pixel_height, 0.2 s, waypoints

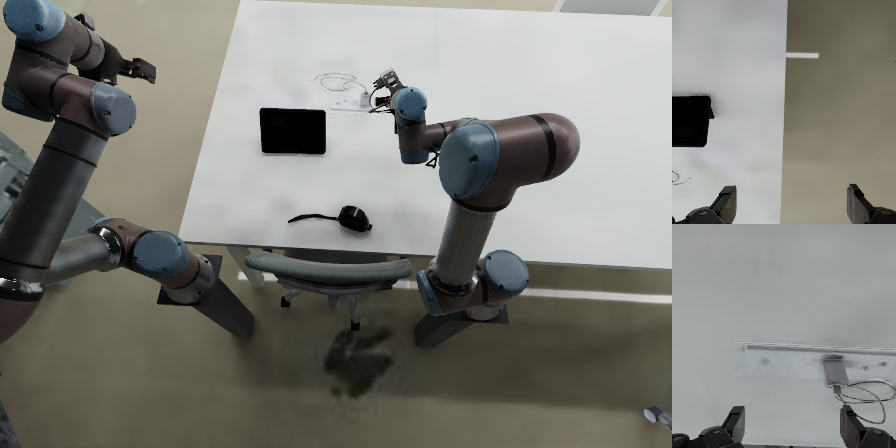R 194 928 892, 2 70 71, -100 1 1, 77. L -489 669 714, 1 87 49, -100 -1 3, 87. Camera 1092, 0 90 43, 100 0 0

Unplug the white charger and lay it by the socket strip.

R371103104507499501494
